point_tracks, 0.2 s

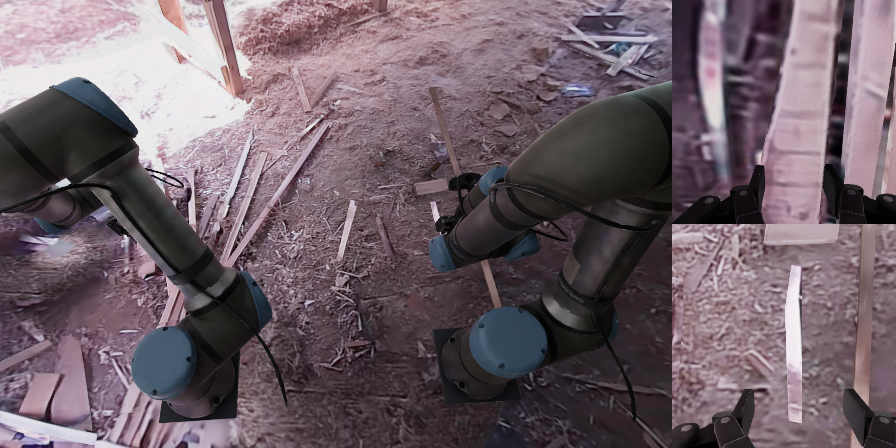R 339 13 1117, -1 31 95, 99 -16 7, 76. L -588 38 1218, 11 71 70, 95 -28 14, 53. Camera 1114, -2 -50 -87
0: (470.3, 214.7, 1.002)
1: (439.5, 231.3, 1.113)
2: (472.2, 226.0, 1.120)
10: (126.7, 207.6, 1.134)
11: (157.2, 232.8, 1.223)
12: (133.2, 239.6, 1.213)

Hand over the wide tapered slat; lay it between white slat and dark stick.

0: (470.2, 214.7, 1.002)
1: (439.4, 231.3, 1.114)
2: (472.2, 225.9, 1.120)
10: (119.4, 199.3, 1.097)
11: (144.6, 227.9, 1.183)
12: (133.5, 230.9, 1.178)
